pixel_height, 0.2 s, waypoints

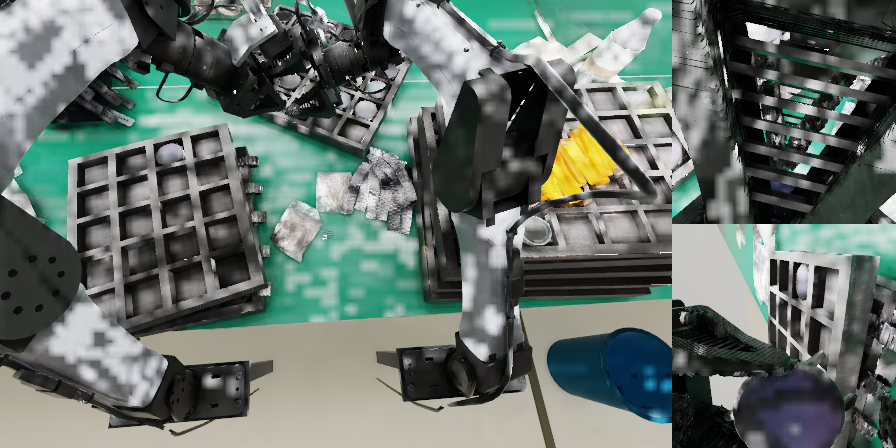R -79 364 383, -91 35 -22, 33 94 11, 88. L -90 360 376, 60 74 31, 45 0 -89, 48. Camera 547, 3 92 39, 100 -3 0

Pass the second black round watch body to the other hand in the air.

R280093183500500500501 L264094189500500500498
